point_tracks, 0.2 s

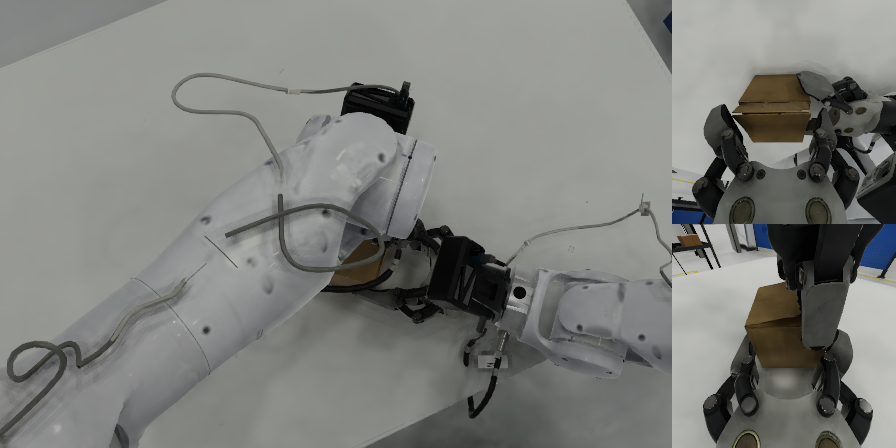R 41 35 882, -94 -29 17, 32 -91 25, 91. L 20 -1 853, 5 15 99, 96 27 -9, 99. Camera 908, 0 -25 -97
0: (478.4, 288.0, 0.862)
1: (357.2, 302.2, 0.869)
2: (388.5, 209.7, 0.896)
10: (350.8, 202.9, 0.735)
11: (408.6, 238.4, 0.847)
12: (301.7, 207.9, 0.859)

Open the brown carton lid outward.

0: (478.4, 288.0, 0.862)
1: (358.1, 299.6, 0.869)
2: (387.7, 212.2, 0.895)
10: (349.8, 204.3, 0.738)
11: (407.2, 240.0, 0.850)
12: (300.3, 209.1, 0.861)
